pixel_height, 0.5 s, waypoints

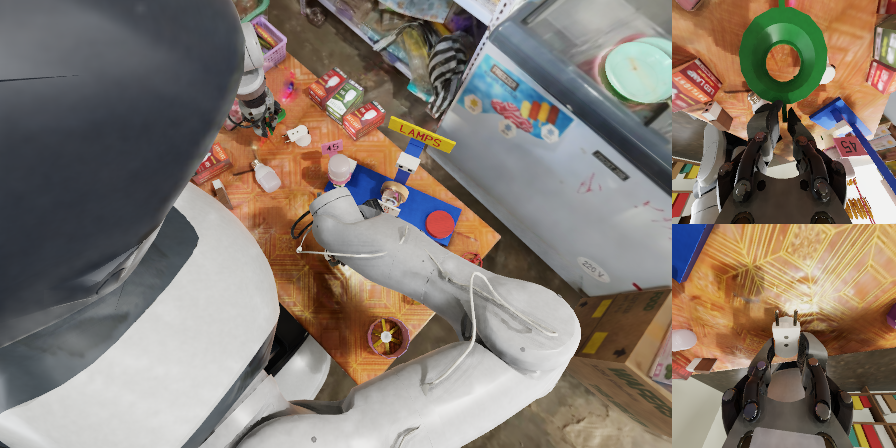R 5 834 179, -2 100 3, 47 4 -88, 33. L -161 799 483, 10 99 -4, 95 -9 28, 6. Camera 925, 1 96 28, 100 -1 0

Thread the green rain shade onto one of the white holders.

R336246084498540499467 L274138170462484487494
